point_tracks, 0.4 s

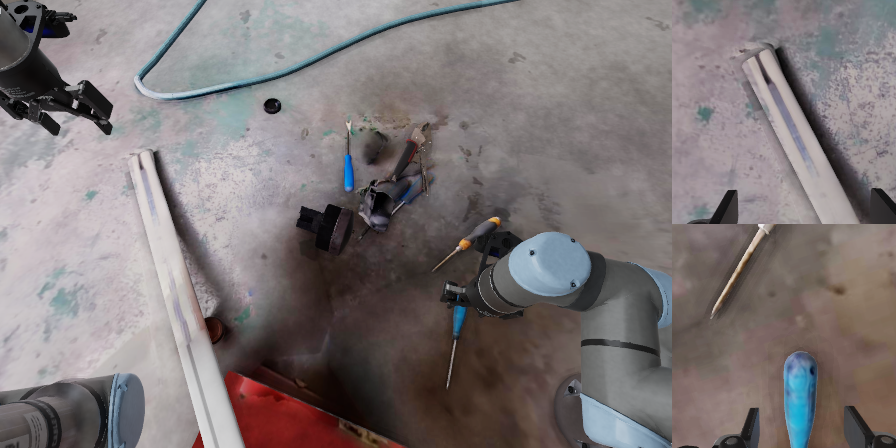R 261 167 711, 0 39 92, 96 27 -11, 60. L -438 -161 617, -1 39 92, 100 0 1, 88. Camera 768, 1 -39 -92
0: (490.1, 294.6, 0.601)
1: (446.2, 301.5, 0.716)
2: (486.1, 313.1, 0.707)
10: (30.1, 78.6, 0.507)
11: (115.5, 131.4, 0.618)
12: (53.2, 131.4, 0.617)

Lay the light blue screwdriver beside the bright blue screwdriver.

0: (486.7, 296.9, 0.619)
1: (444.5, 303.4, 0.733)
2: (483.2, 314.7, 0.724)
10: (30.0, 78.6, 0.507)
11: (115.3, 131.4, 0.618)
12: (53.2, 131.4, 0.617)
